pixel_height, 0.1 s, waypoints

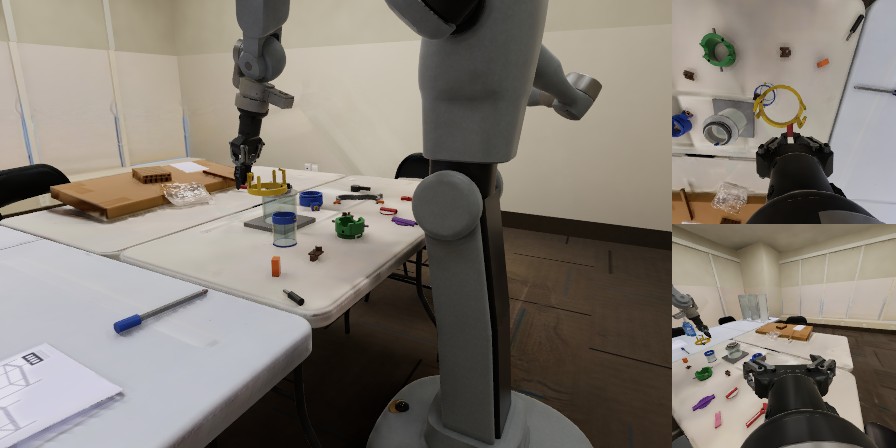R 320 55 1621, -96 28 2, 3 3 100, 102. L -229 211 1021, -23 97 11, -43 0 -90, 14. Camera 371, 0 29 96, 100 0 0

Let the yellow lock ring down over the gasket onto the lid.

L246179169500514501486
